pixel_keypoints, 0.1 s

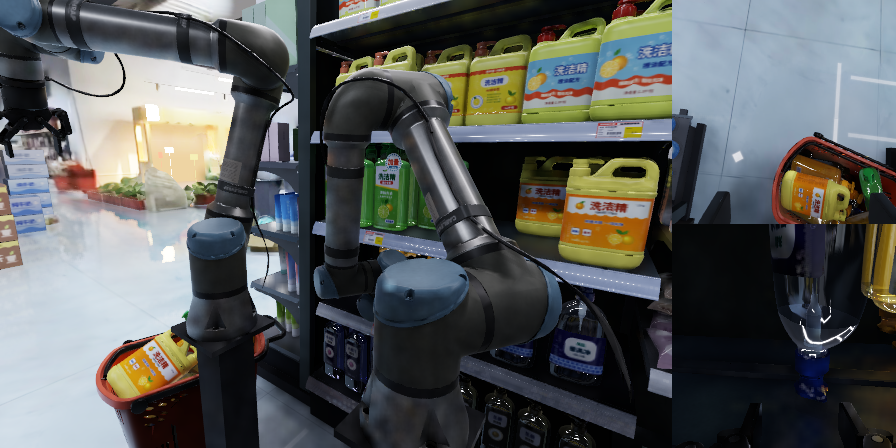R 302 106 1042, 70 -33 63, -70 -14 70, 54. L -713 -165 800, -24 85 47, 53 -29 80, 88. Camera 538, 0 -98 -21

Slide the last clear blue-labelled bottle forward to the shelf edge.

R576575504607554508587547501 L193320500229392500173401500
